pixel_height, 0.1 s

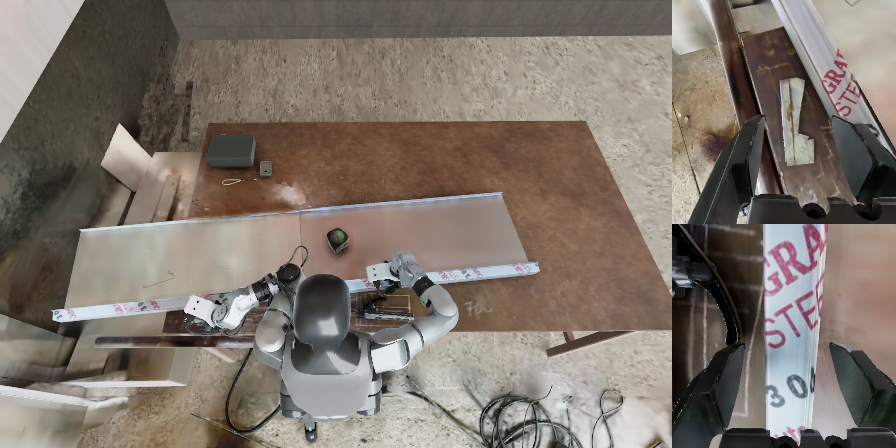R 168 1126 408, -24 97 -3, -11 1 99, 60. L -383 1056 280, -65 73 22, 32 -1 95, 47. Camera 1160, 1 87 49, 100 -1 0

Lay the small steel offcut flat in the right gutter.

R385283034500500500501 L202319095500496503499
